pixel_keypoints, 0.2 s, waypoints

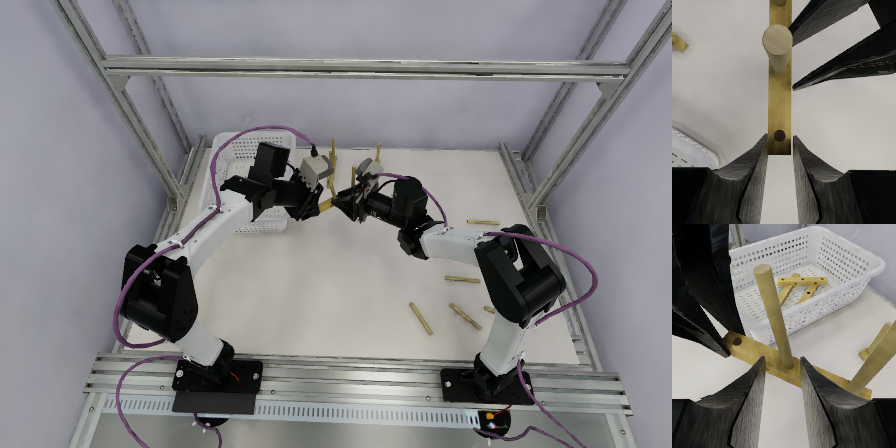R 6 -64 916, -86 -39 33, 51 -71 48, 26. L -51 -40 914, 67 1 75, 54 69 -49, 18. Camera 928, -1 -56 -83

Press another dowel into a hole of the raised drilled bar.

R561493477511476476521453480 L442473502481480507478471497
